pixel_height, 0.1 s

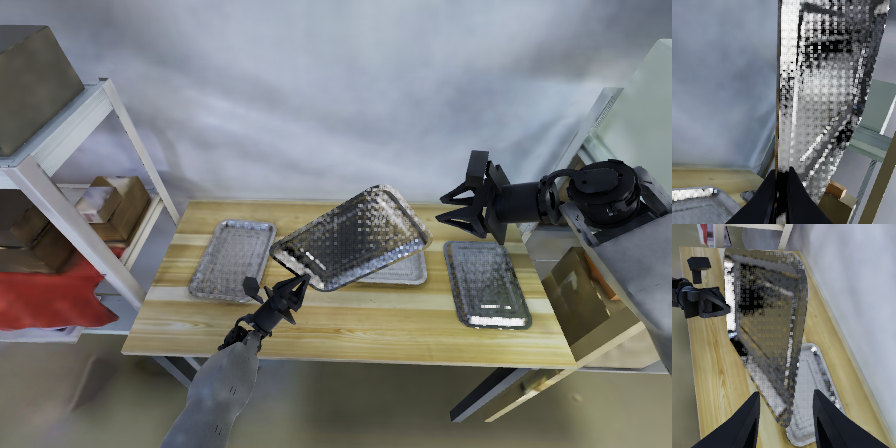R 185 402 388, -69 57 44, 34 -28 90, 33. L -69 658 415, 70 -46 55, 40 -38 -83, 6. Base. Camera 880, 0 75 66, 100 0 0

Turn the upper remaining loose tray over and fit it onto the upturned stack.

R446209478500500500501 L312280222511505498494 B500500500
